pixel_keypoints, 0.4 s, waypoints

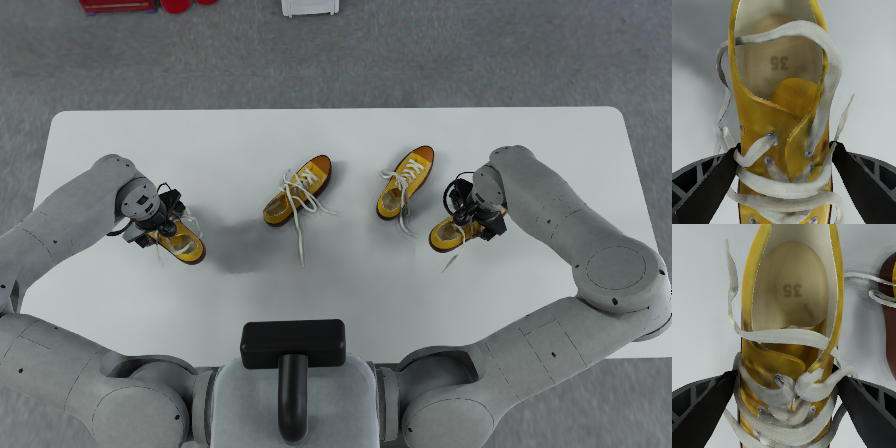R 309 -5 1109, -1 34 94, -58 -77 27, 78. L -395 15 1107, -2 34 94, -66 71 -27, 76. Camera 1157, 2 -34 -94

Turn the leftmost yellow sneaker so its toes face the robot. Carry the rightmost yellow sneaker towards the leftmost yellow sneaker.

R603455501607486511584473496 L315482500325522505342497495
